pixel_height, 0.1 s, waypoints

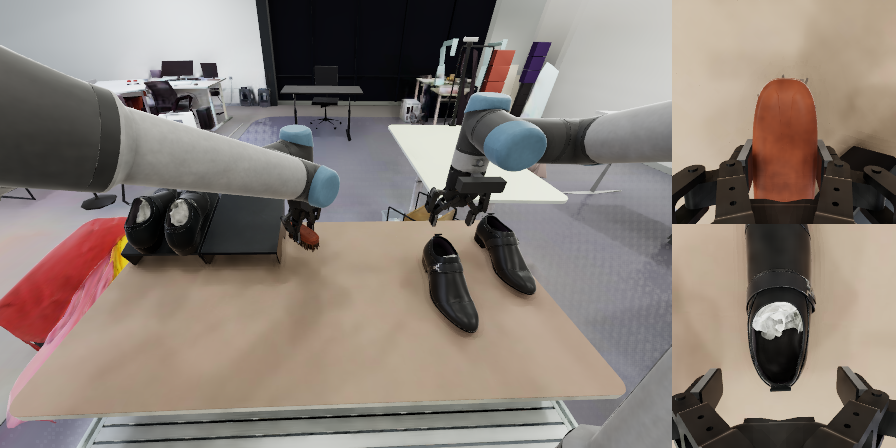R 301 398 561, 0 100 0, -100 0 -3, 85. L -89 484 624, 0 100 0, -69 0 -73, 41. Camera 573, 1 59 81, 100 -1 0

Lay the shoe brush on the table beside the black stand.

R451223175501501500501 L304238071500499500460
